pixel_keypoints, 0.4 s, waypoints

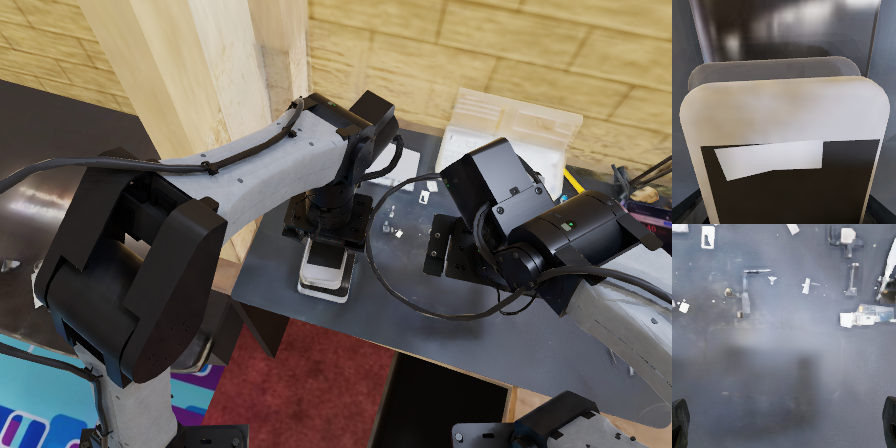R 179 40 615, 10 7 99, 97 20 -11, 98. L -11 23 715, -3 46 89, 97 21 -8, 60. Camera 703, 0 -42 -91

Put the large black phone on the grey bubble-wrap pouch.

R671547501598535500696565502 L493451477509517485481508482
